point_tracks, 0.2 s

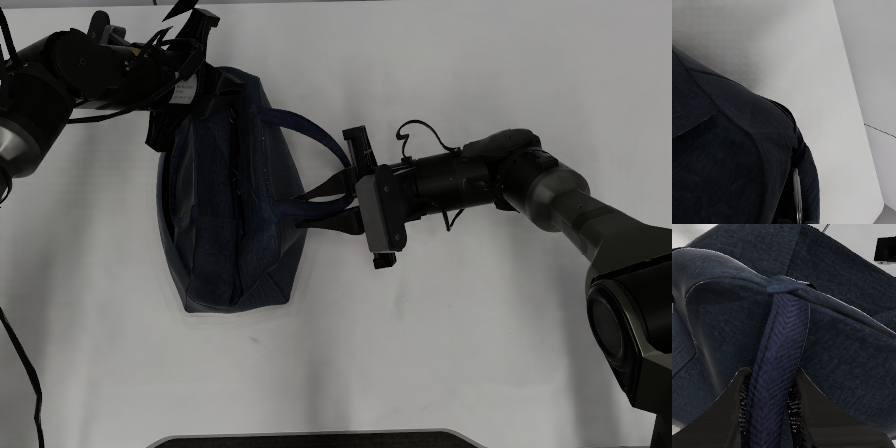R -31 -14 869, -92 18 34, -23 -96 -14, 16. L -114 -145 875, 53 -10 84, 40 -85 -35, 2. Camera 940, 0 -37 -93
0: (416.6, 188.2, 0.828)
1: (310.5, 227.0, 0.872)
2: (302.1, 193.2, 0.867)
10: (143.8, 79.1, 0.774)
11: (230.6, 75.3, 0.871)
12: (223.2, 94.5, 0.878)

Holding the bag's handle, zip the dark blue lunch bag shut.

0: (417.0, 193.1, 0.829)
1: (311.1, 232.4, 0.871)
2: (303.4, 203.9, 0.867)
10: (137.0, 77.1, 0.773)
11: (223.1, 71.6, 0.871)
12: (216.3, 88.9, 0.878)
